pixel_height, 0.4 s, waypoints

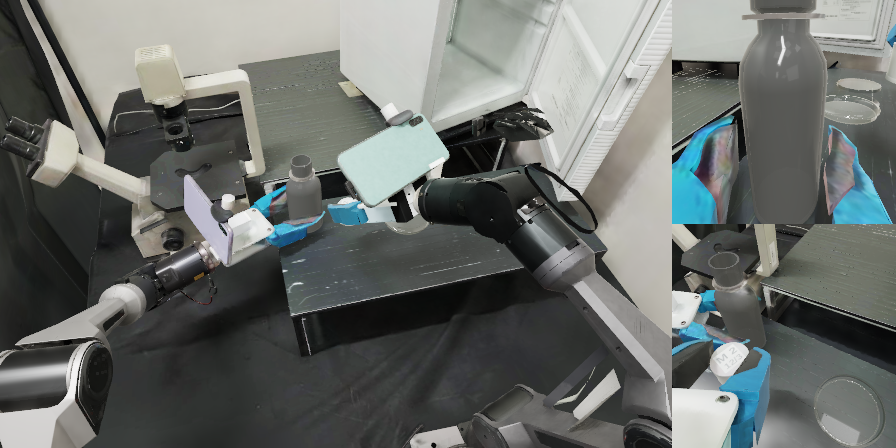R 18 511 493, -51 59 62, 78 1 63, 39. L -53 574 561, 81 0 59, 59 -1 -81, 54. Camera 776, 0 75 66, 100 1 0

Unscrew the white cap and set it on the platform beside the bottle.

R351232204503503501489 L309204202500500500489
